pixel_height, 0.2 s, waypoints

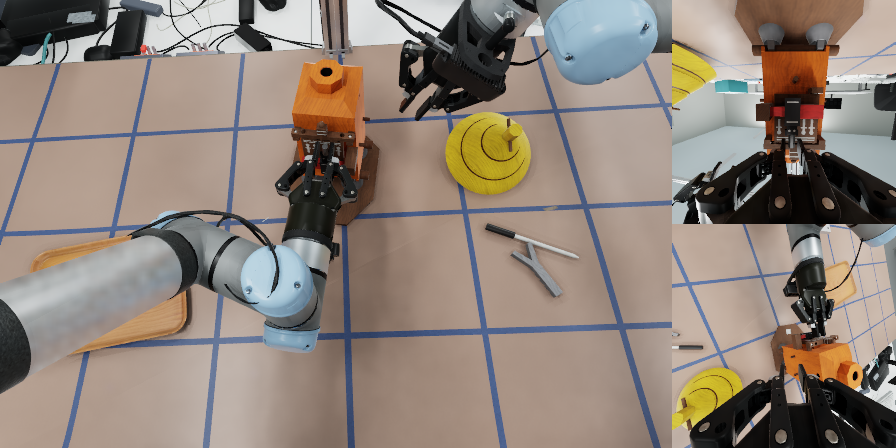R 90 523 435, -43 90 0, -86 -41 29, 25. L -51 600 414, 14 -1 99, -99 0 14, 21. Camera 798, -5 91 42, 100 5 0

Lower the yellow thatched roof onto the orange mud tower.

R426108270500500500530 L323160198500500500499
